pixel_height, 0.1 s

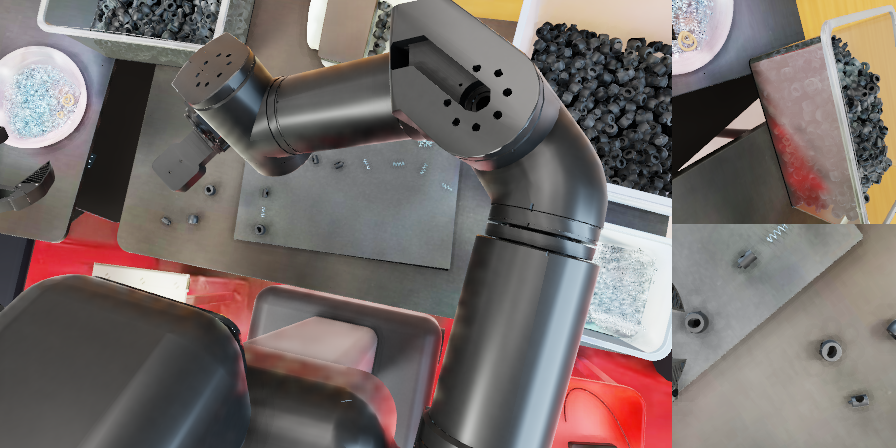R -251 797 211, -13 99 3, -68 -11 73, 31. L -580 724 203, 46 57 68, 83 1 -56, 94. Camera 850, -16 98 10, 99 16 0

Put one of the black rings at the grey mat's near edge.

R259154036499499499499
